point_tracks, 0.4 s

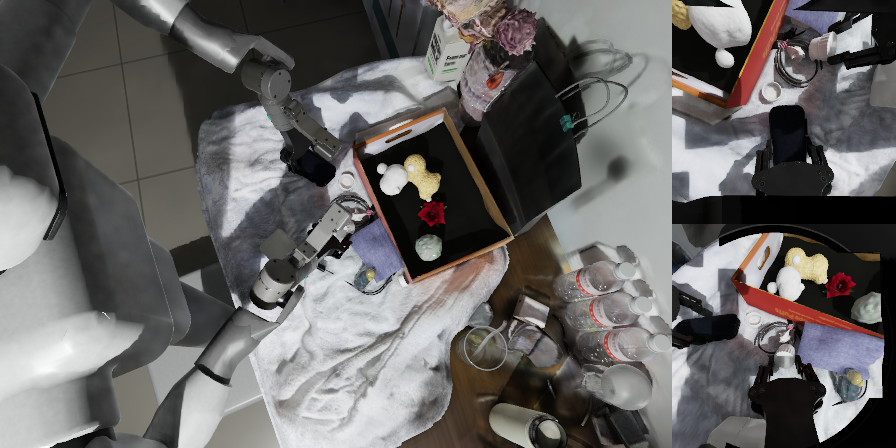R 7 16 967, 47 -35 81, 76 62 -17, 39. L -66 -146 1013, 25 47 85, -60 76 -25, 59. Camera 969, 0 -30 -96
0: (311.5, 253.2, 0.870)
1: (329.1, 222.8, 0.972)
2: (349.5, 239.5, 0.962)
10: (290.2, 126.9, 0.912)
11: (297.0, 173.4, 1.004)
12: (318.0, 149.0, 1.023)

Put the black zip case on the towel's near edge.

0: (313.2, 253.1, 0.872)
1: (328.0, 221.0, 0.975)
2: (352.8, 241.0, 0.963)
10: (276.6, 122.2, 0.879)
11: (290.6, 164.1, 0.975)
12: (301.2, 152.0, 0.985)
